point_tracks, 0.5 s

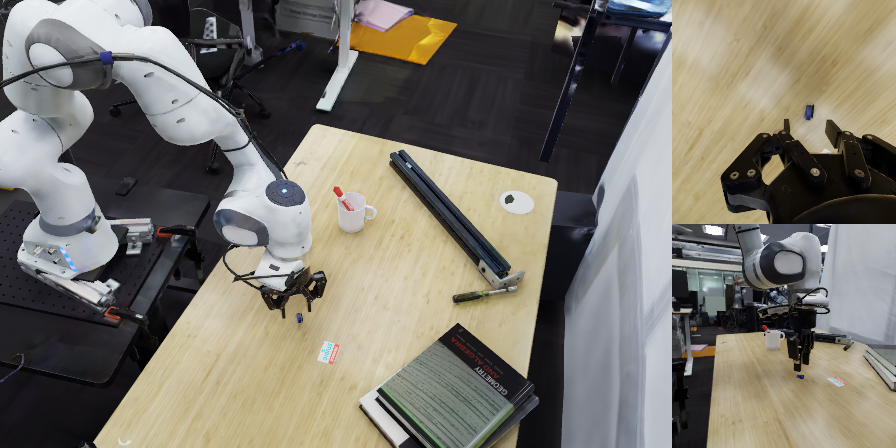R -89 188 1237, 1 71 71, 95 -22 21, 53. Camera 1061, 0 -70 -71
0: (292.3, 274.2, 1.152)
1: (279.4, 313.6, 1.230)
2: (311.7, 305.3, 1.245)

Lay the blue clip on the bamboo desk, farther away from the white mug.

0: (296.0, 278.8, 1.173)
1: (282.5, 315.3, 1.253)
2: (314.5, 310.0, 1.264)
